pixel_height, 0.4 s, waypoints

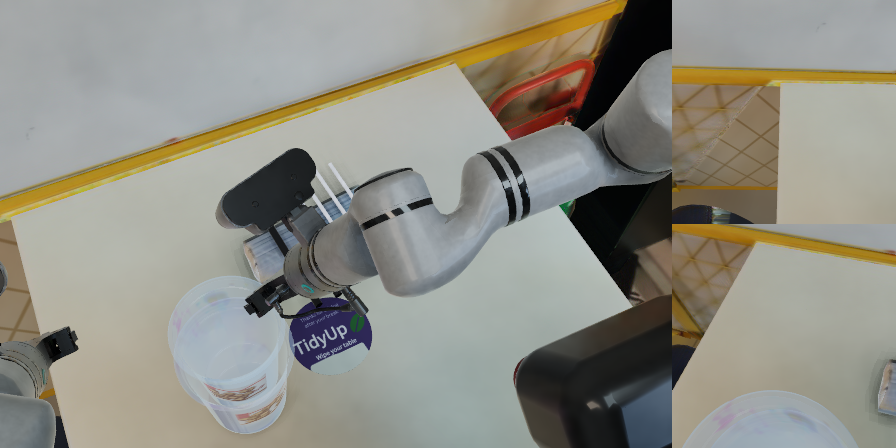R -77 743 371, -39 88 27, 69 9 72, 1. L -307 706 289, -25 82 52, 90 0 44, 19. Camera 973, 0 85 53, 100 0 0

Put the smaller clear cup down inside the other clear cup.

R270303201500500500499 L036347267500500500501
